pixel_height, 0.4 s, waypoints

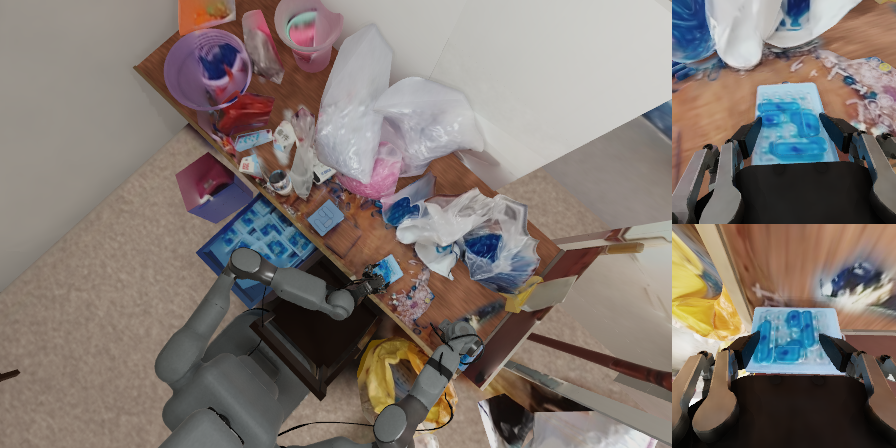R 494 1367 -297, 36 86 -35, 69 0 72, 83. L 204 1413 6, 60 71 36, 51 1 -86, 77. Camera 1436, 1 99 15, 100 -1 0

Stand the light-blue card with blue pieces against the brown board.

R465354068500500500459 L385273020500499499460
